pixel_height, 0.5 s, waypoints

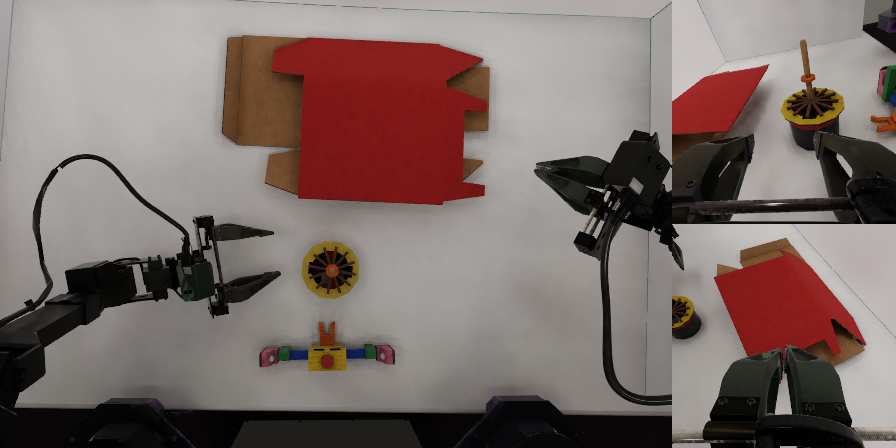R 277 614 105, -66 64 40, 49 -3 87, 0. L -93 767 5, 93 32 19, 12 22 -97, 58. Camera 854, 1 100 7, 100 -1 0

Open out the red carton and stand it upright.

R547176232497501501500 L253238106528478517490
